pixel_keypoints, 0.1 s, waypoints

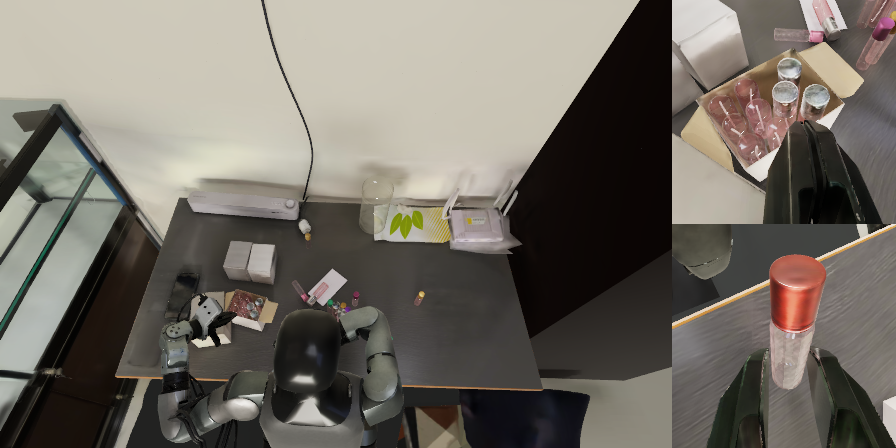R -157 403 1015, -39 61 70, -86 -51 -3, 19. L -289 256 995, 65 -12 75, 62 65 -44, 0. Camera 1103, 1 -56 -83

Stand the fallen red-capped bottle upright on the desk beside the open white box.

R456686505438717485433708487 L357658501400640500396632500
